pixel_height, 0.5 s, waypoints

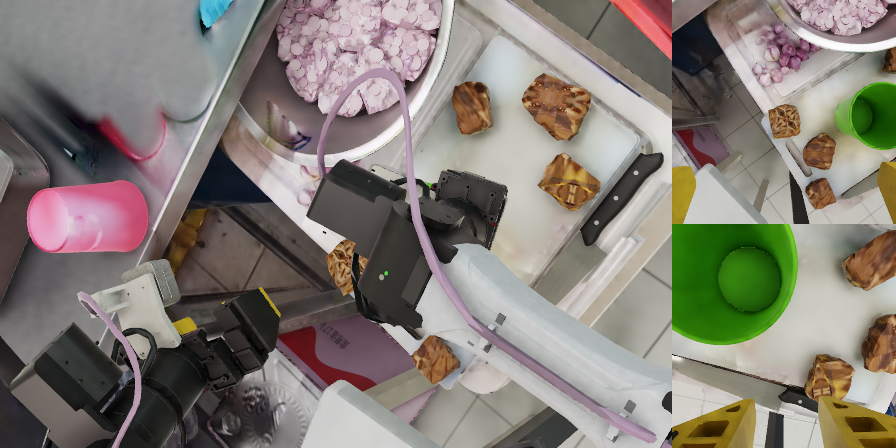R -338 793 -47, -22 97 7, 32 0 95, 32. L -544 655 -143, -16 88 44, 93 -2 37, 94. Camera 960, -53 85 -6, 85 53 0

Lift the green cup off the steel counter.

R423191160500500500499
